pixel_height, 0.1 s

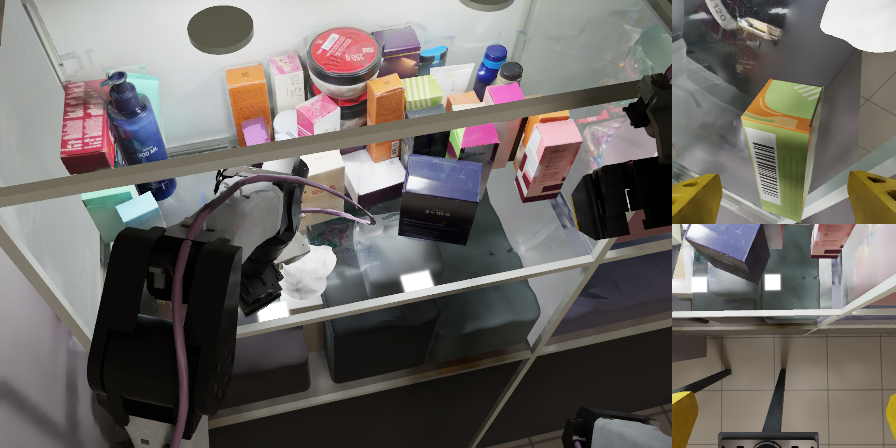R 298 508 369, -10 88 47, 98 0 20, 94. L -146 775 428, -39 91 10, 56 33 -76, 64. Camera 820, 0 83 56, 100 0 0

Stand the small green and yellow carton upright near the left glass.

L229284033501500501501
